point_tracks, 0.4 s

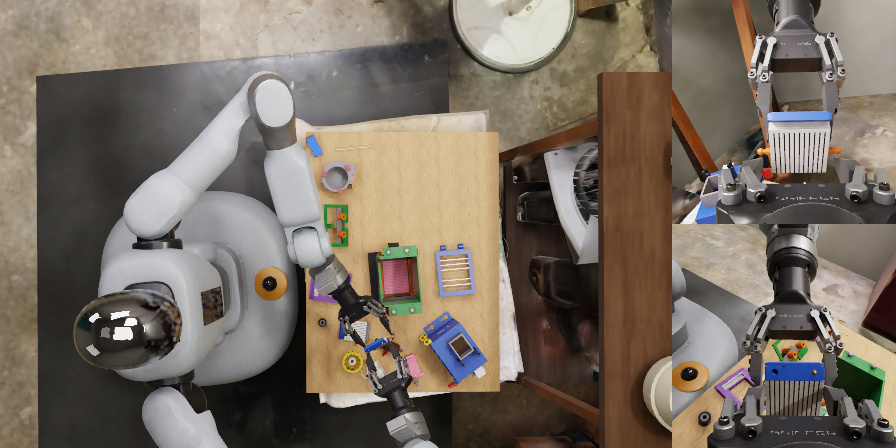R 100 290 1714, -30 -75 59, 84 -50 -21, 54. L 102 280 1743, 54 78 32, -84 50 22, 70. Camera 1992, 2 -1 -100
0: (395.7, 391.7, 1.643)
1: (364.9, 353.9, 1.721)
2: (391.5, 339.4, 1.706)
10: (351.4, 303.5, 1.704)
11: (362.5, 348.9, 1.753)
12: (394.2, 331.7, 1.733)

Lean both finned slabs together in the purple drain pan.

0: (395.8, 391.7, 1.643)
1: (372.4, 350.0, 1.717)
2: (384.1, 343.6, 1.710)
10: (351.9, 304.1, 1.705)
11: (372.0, 344.6, 1.748)
12: (385.6, 337.1, 1.740)
